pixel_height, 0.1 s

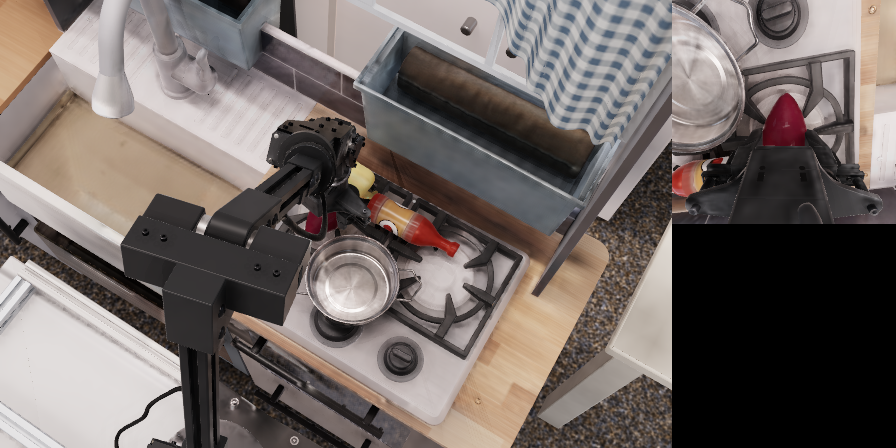R -3 843 368, 1 100 2, -75 0 66, 36. Camera 881, 0 93 38, 100 0 0

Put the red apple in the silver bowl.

R332197061500500500493
